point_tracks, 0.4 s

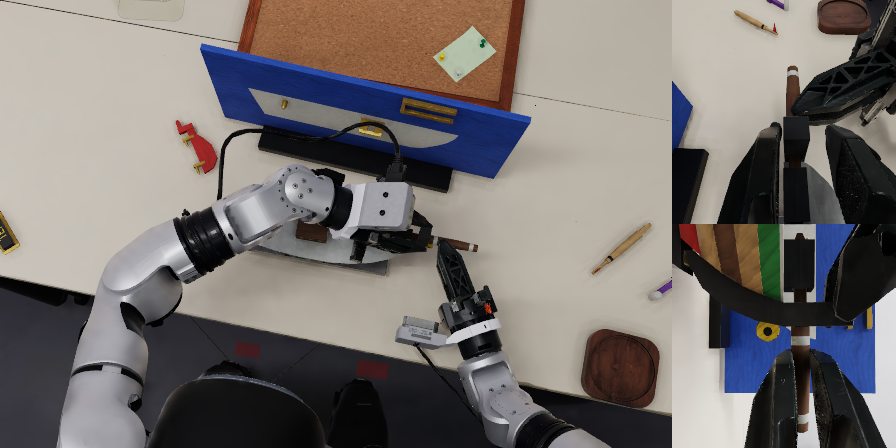R 132 32 868, -31 -92 25, -1 -26 -97, 9. L 101 15 849, 86 28 43, -19 95 -25, 24. Camera 940, 0 -26 -96
0: (480.0, 345.0, 0.838)
1: (442.9, 253.1, 0.882)
2: (446.2, 247.7, 0.854)
10: (333.9, 206.9, 0.798)
11: (417.5, 254.0, 0.844)
12: (423.5, 218.7, 0.855)

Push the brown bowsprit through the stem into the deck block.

0: (479.3, 344.9, 0.838)
1: (441.4, 254.3, 0.889)
2: (446.1, 246.5, 0.848)
10: (334.0, 207.1, 0.798)
11: (417.7, 254.5, 0.844)
12: (423.7, 218.5, 0.855)
